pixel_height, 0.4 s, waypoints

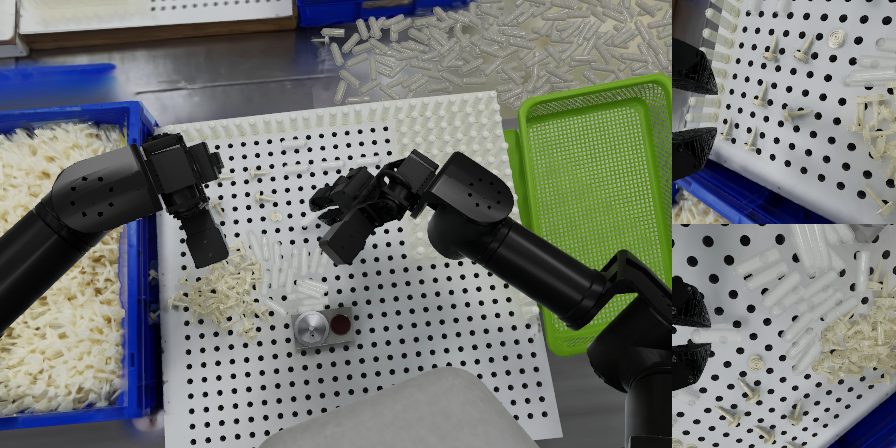R -29 955 242, -50 86 7, -65 -43 63, 13. L -225 882 296, -11 94 32, -94 0 -35, 29. Camera 998, 0 97 22, 100 0 0

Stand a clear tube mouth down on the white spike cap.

R312211051526475493487 L198169116500500500501
